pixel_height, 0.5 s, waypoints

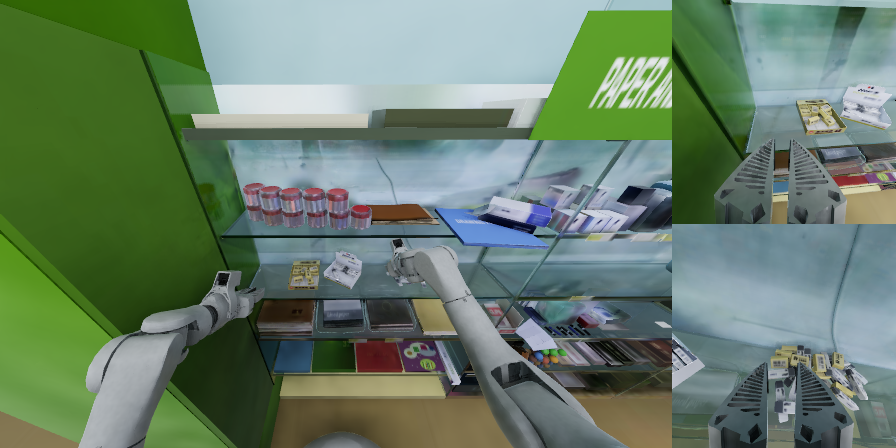R 258 577 629, 12 68 72, 97 -24 6, 51. L -280 540 461, 8 59 81, 100 0 -10, 25. Base. Camera 638, 0 50 87, 100 0 0

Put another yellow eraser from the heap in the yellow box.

R411263069521495529484 L258291098500500500501 B500500500
